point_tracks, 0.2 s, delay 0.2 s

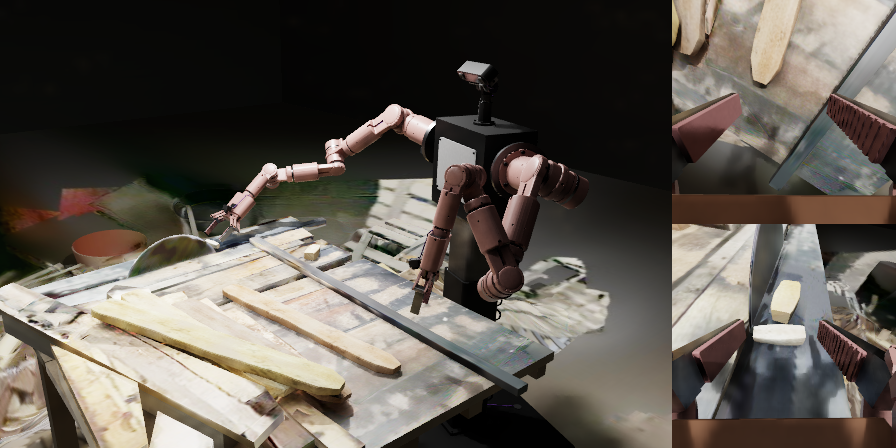R -436 44 2209, -57 74 -34, -75 -30 59, 73. L 198 202 1481, -23 94 25, 37 -16 92, 81. Camera 838, 0 -94 -34
0: (234.9, 211.6, 2.250)
1: (222.2, 240.6, 2.181)
2: (205.6, 232.4, 2.236)
10: (432.3, 261.9, 1.451)
11: (423.9, 302.6, 1.527)
12: (413.5, 314.5, 1.435)

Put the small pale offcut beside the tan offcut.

0: (234.3, 213.8, 2.249)
1: (221.5, 242.9, 2.180)
2: (204.8, 234.5, 2.236)
10: (432.3, 261.8, 1.451)
11: (423.9, 302.5, 1.527)
12: (413.4, 314.4, 1.434)
